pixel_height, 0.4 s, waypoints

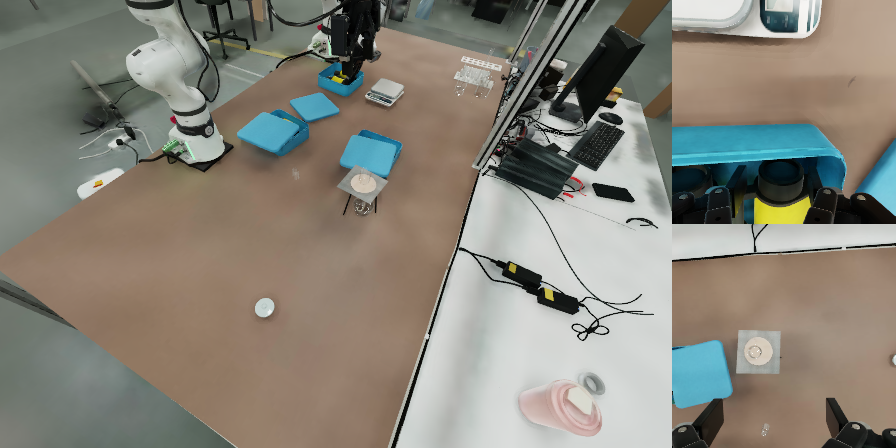R 64 275 605, 14 99 -9, -51 0 -86, 87. L 114 724 1440, -29 95 -10, -44 -23 -87, 54. Camera 776, 5 80 59, 100 -7 0

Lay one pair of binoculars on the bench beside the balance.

R358067501500500500499 L346086025499503500501
